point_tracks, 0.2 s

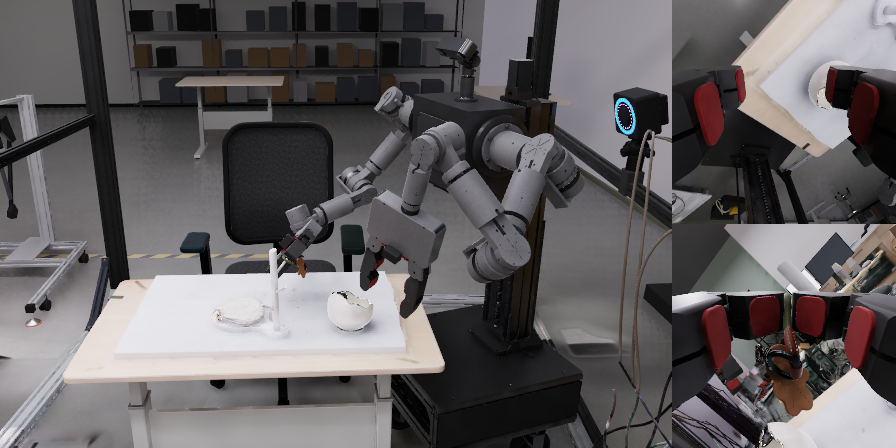R -135 99 1765, -6 15 -99, -68 72 15, 2. L 132 182 1617, -12 75 66, -72 -52 45, 106. Camera 912, 0 -94 -34
0: (292.7, 251.7, 1.884)
1: (289.6, 257.1, 1.764)
2: (284.4, 262.7, 1.767)
10: (396.7, 262.7, 1.539)
11: (369.4, 282.2, 1.646)
12: (407.4, 310.6, 1.589)

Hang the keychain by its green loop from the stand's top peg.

0: (292.3, 252.4, 1.883)
1: (289.0, 258.1, 1.763)
2: (284.2, 263.2, 1.766)
10: (397.3, 263.7, 1.538)
11: (370.0, 283.0, 1.646)
12: (407.9, 311.5, 1.589)
